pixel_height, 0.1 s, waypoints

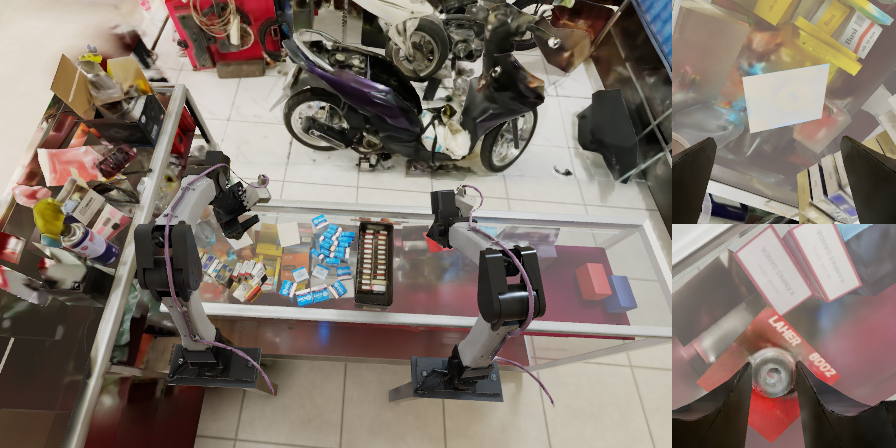R 337 972 482, 36 80 48, 82 -3 -57, 30. L -284 920 492, 23 97 12, 45 0 -89, 87. Camera 1003, 1 88 47, 100 -1 0

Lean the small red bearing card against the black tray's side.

R444229056507499499470 L234224083500500501500
